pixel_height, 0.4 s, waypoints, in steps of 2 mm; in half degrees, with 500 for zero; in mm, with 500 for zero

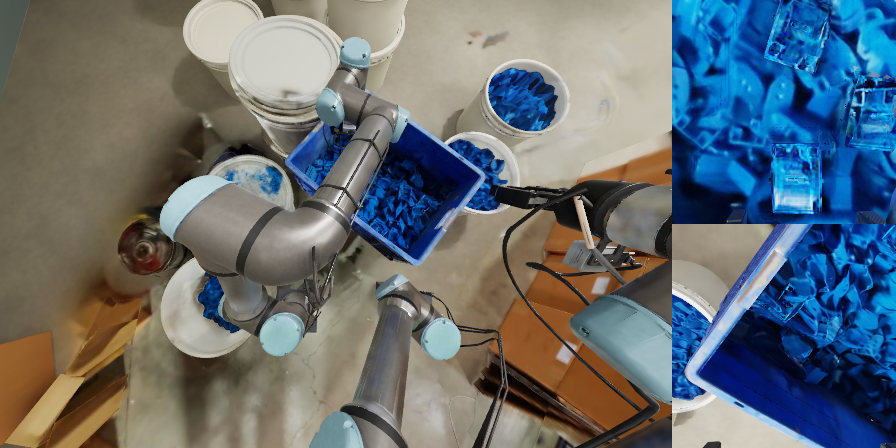R 366 381 122, 0 88 47, -100 -2 3, 87. L 42 696 432, -1 99 -10, -99 0 10, 63. Camera 1308, -1 99 13, 100 1 0

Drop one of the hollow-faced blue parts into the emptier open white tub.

L346154257500499501501
